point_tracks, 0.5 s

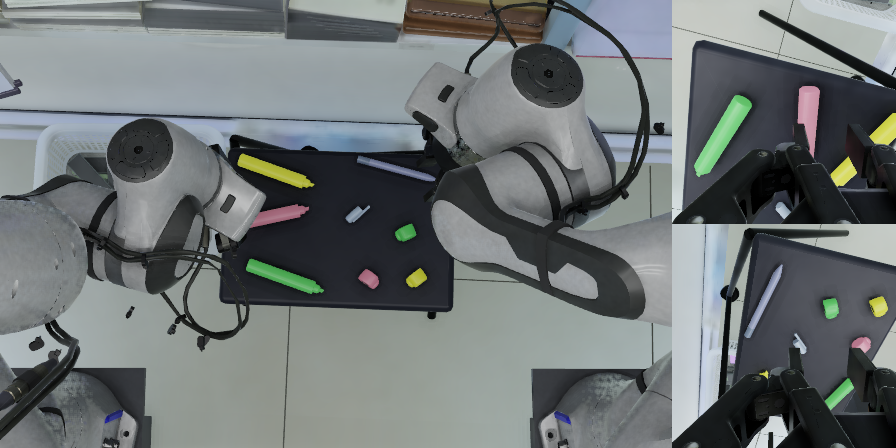R 117 -56 1277, -22 24 95, 18 96 -20, 40. L -130 -20 1372, 20 15 97, -20 -96 19, 36. Camera 1145, -1 -19 -98
0: (464.9, 148.5, 1.164)
1: (426.8, 155.3, 1.283)
2: (436.5, 202.0, 1.271)
10: (208.9, 192.0, 1.256)
11: (233.7, 188.5, 1.377)
12: (241.4, 229.0, 1.367)

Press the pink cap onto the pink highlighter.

0: (415.6, 188.9, 1.215)
1: (374.3, 205.8, 1.329)
2: (401.5, 243.8, 1.319)
10: (210.9, 189.6, 1.256)
11: (236.1, 186.1, 1.378)
12: (243.6, 226.5, 1.367)
